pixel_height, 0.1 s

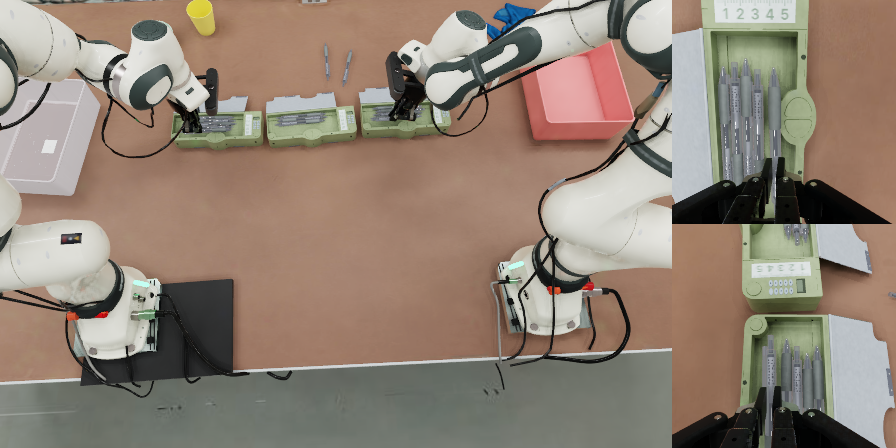R 161 1042 718, -36 93 -3, -8 0 100, 10. L -388 1044 680, -1 100 -2, 5 -2 -100, 8. Camera 1105, 0 94 35, 100 0 0

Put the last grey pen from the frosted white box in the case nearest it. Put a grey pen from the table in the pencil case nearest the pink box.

R394116063500500500490 L199127060502501499492
